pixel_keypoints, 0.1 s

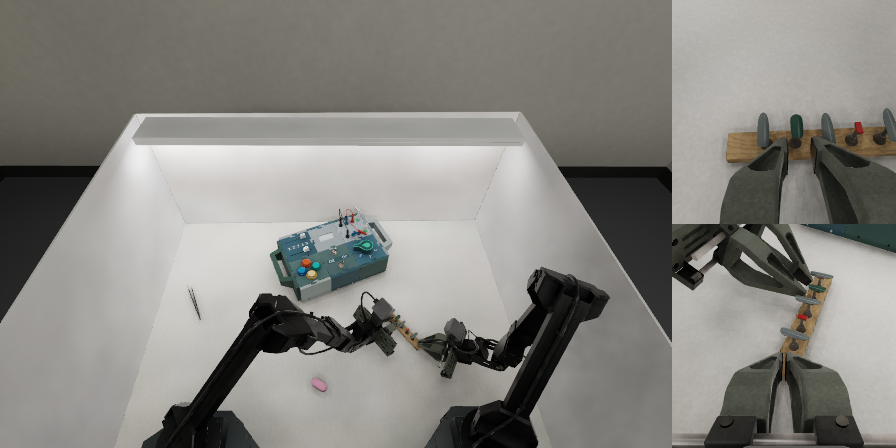R 246 339 968, -72 7 69, 51 -63 59, 0. L 165 287 1008, 68 -1 74, 60 59 -54, 14. Camera 975, 1 -67 -74

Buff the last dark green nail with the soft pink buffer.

R622681477577678472582662482 L522666463553659466543642471
